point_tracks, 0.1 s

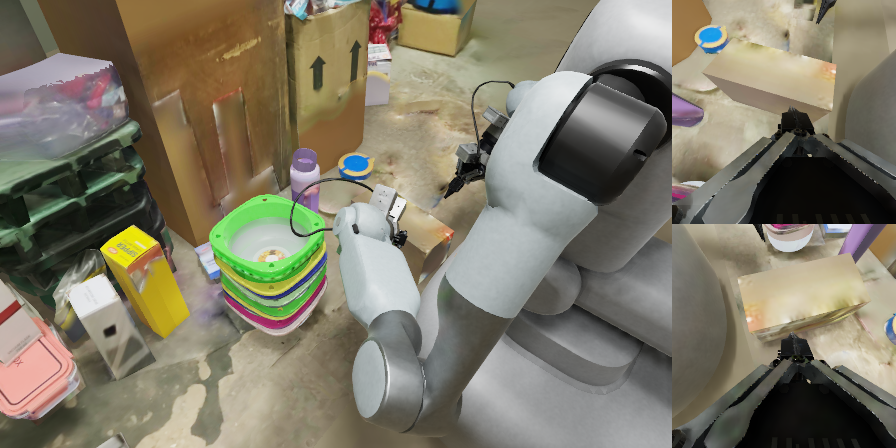R 288 -73 1258, -58 74 34, -48 -65 59, 0. L 146 25 1163, 33 6 94, 87 36 -33, 0. Camera 1053, 0 -67 -74
0: (477.5, 160.2, 1.217)
1: (448.6, 198.5, 1.252)
2: (443.9, 193.8, 1.264)
10: (384.7, 232.1, 1.050)
11: (400.2, 236.1, 1.159)
12: (392.6, 233.0, 1.166)

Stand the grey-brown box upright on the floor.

0: (475.2, 171.1, 1.234)
1: (446.5, 208.4, 1.270)
2: (441.9, 203.6, 1.281)
10: (385.9, 241.5, 1.072)
11: (401.7, 244.8, 1.181)
12: (394.3, 241.6, 1.188)
